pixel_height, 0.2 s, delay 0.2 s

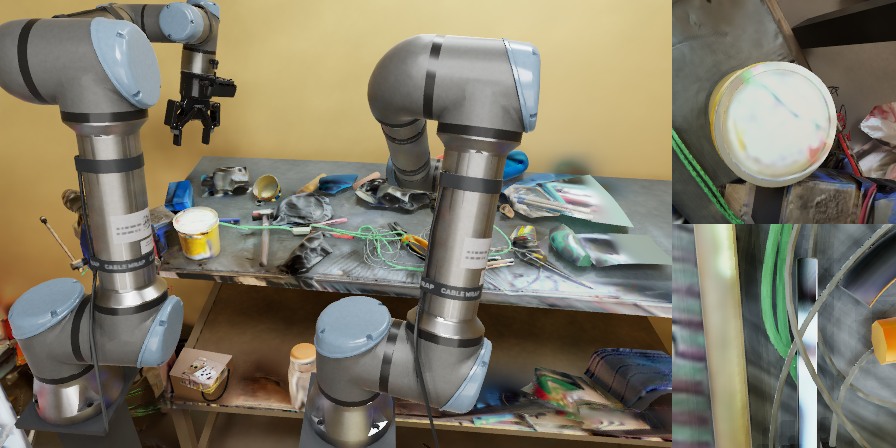R 318 775 1041, 0 100 0, -24 0 97, 13. L -349 505 1134, -17 95 -26, -53 -31 -79, 87. Camera 790, 0 54 84, 100 0 0

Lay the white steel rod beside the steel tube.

R468228103500500500527 L192145285500500500501
